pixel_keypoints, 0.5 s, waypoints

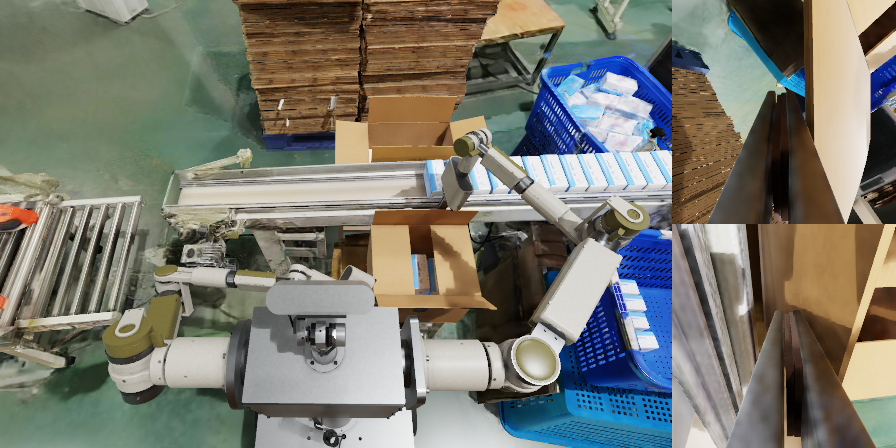R 347 -48 1239, -16 62 77, 1 78 -62, 0. L 139 255 1130, 80 43 41, 51 -86 -10, 0. Camera 1091, -2 -52 -86

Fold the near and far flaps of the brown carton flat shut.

R619451498603484498604491498 L515591498547609498544617498
